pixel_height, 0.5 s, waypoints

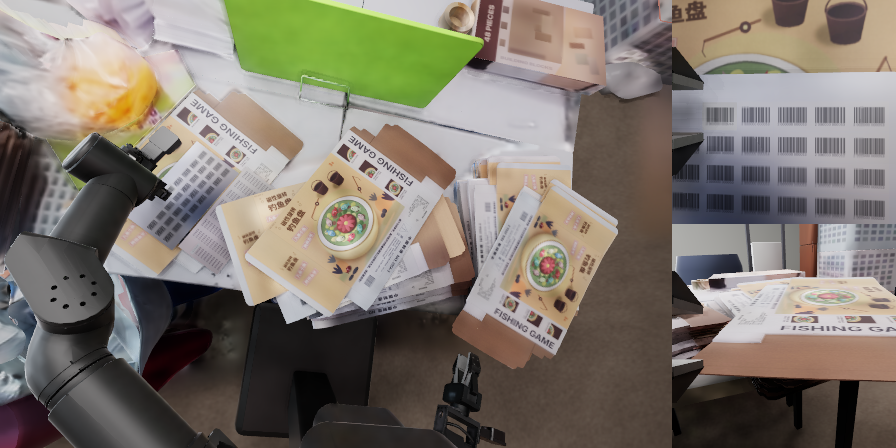R 501 829 -258, 45 38 81, -18 93 -33, 35. L -325 885 193, 1 100 1, 80 0 -59, 33. Camera 939, 16 98 13, 99 -17 0

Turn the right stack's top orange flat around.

R467359110500500500499 L160192045500498501501
